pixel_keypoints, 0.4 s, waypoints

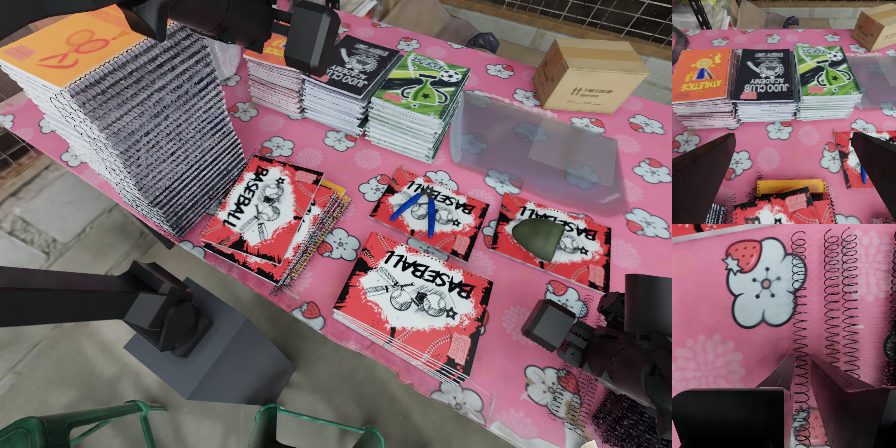R 366 189 467, 25 19 95, 80 51 -31, 8. L -57 -237 400, 42 -24 88, 85 44 -29, 86. Camera 516, -1 -52 -85

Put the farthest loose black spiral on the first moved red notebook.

R813686412744655432759668436 L390178500491246500425214500
